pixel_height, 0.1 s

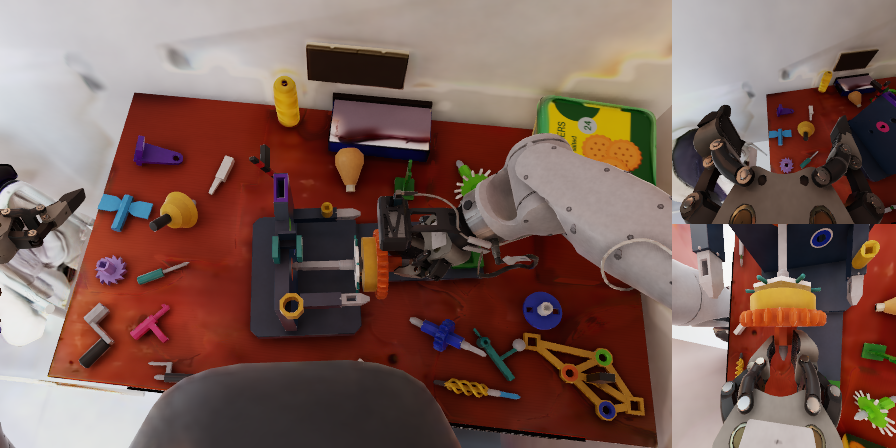R 95 716 220, -61 77 -16, -2 19 98, 23. L -372 558 284, 24 27 93, 97 3 -26, 121. Camera 852, 0 93 37, 100 0 0

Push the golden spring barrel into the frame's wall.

R393265135499500501477
